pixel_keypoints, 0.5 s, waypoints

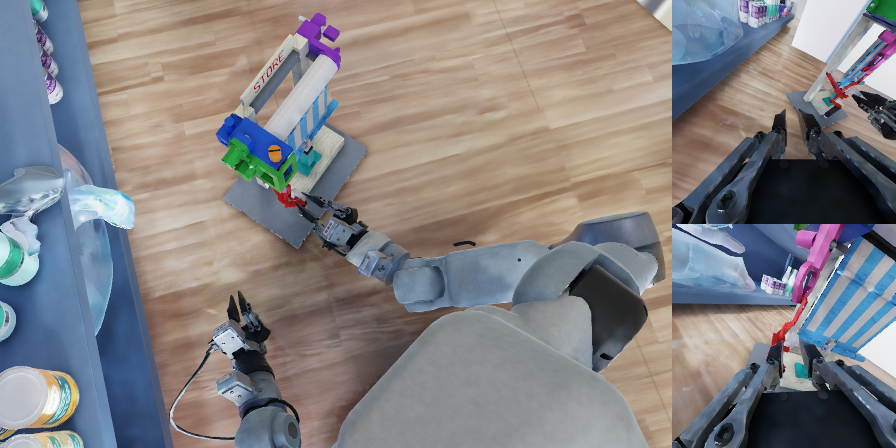R -66 -47 1305, -74 -54 40, 50 -84 -21, 24. L -190 141 1245, -28 -69 67, 82 -53 -21, 17. Camera 1433, 0 -27 -96

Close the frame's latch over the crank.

R505534509458493512468464500 L413686500408603500395616499
